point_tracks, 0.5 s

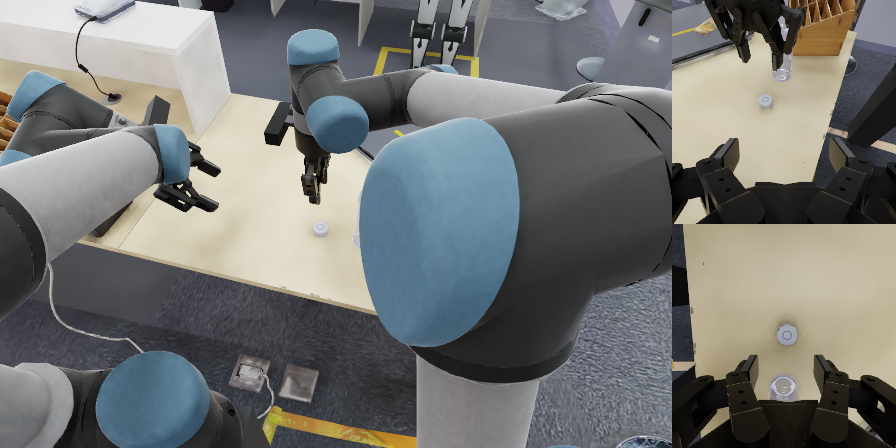R -35 -73 851, 0 64 77, 21 -75 63, 50. L -217 -63 763, 70 39 60, 13 76 -64, 80. Camera 753, 0 -64 -77
0: (316.4, 138.9, 0.759)
1: (314.0, 199.7, 0.829)
2: (322.5, 175.0, 0.873)
10: (148.5, 155.6, 0.690)
11: (212.0, 209.0, 0.731)
12: (214.9, 169.3, 0.795)

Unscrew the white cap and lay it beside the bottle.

0: (316.0, 125.3, 0.735)
1: (313.5, 188.8, 0.806)
2: (322.3, 163.7, 0.850)
10: (148.5, 155.0, 0.690)
11: (212.0, 208.4, 0.731)
12: (215.0, 168.7, 0.794)
